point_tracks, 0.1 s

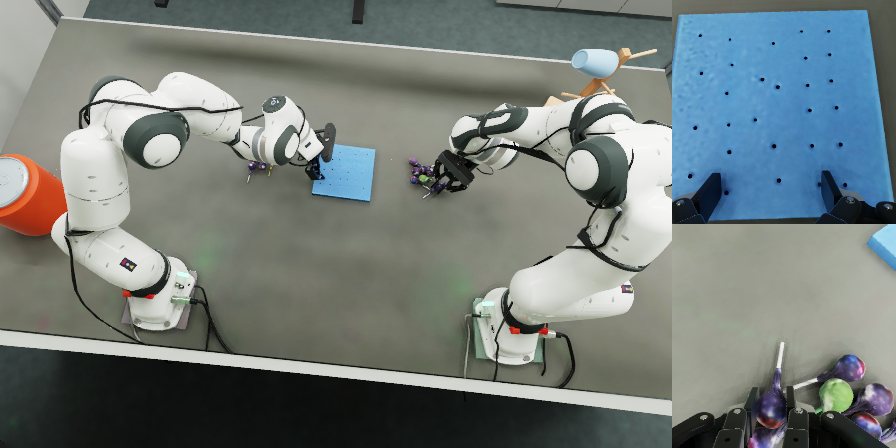R 342 -122 1307, -41 52 75, -68 -72 14, 26. L -42 -195 1333, 35 36 86, -14 93 -33, 85. Camera 1206, 2 -34 -94
0: (460.5, 165.2, 1.217)
1: (442.3, 192.7, 1.304)
2: (432.6, 182.9, 1.310)
10: (309.6, 149.0, 1.229)
11: (321.7, 181.0, 1.315)
12: (326.1, 154.2, 1.350)

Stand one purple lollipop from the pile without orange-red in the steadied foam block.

0: (462.8, 157.6, 1.181)
1: (440.8, 183.9, 1.268)
2: (436.7, 179.3, 1.272)
